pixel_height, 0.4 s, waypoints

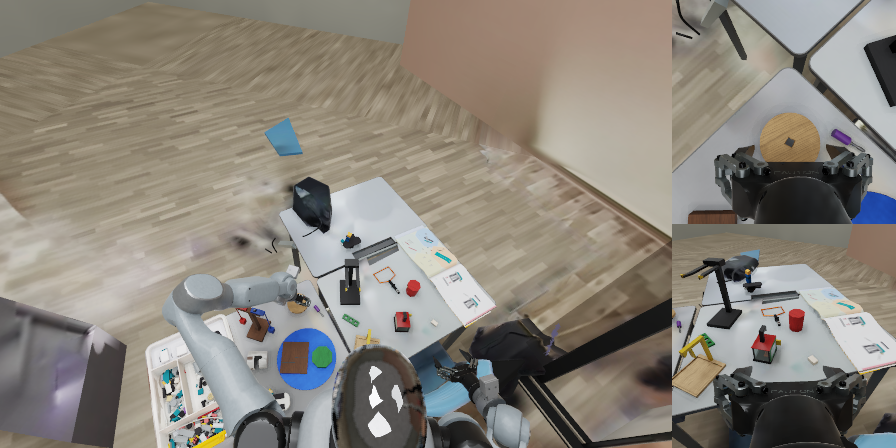R 398 1113 338, -20 57 80, 97 1 23, 101. L -156 1243 588, 8 97 24, 96 0 -29, 100. Camera 1292, 1 77 64, 100 -1 0

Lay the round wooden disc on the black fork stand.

L298303019500501500501
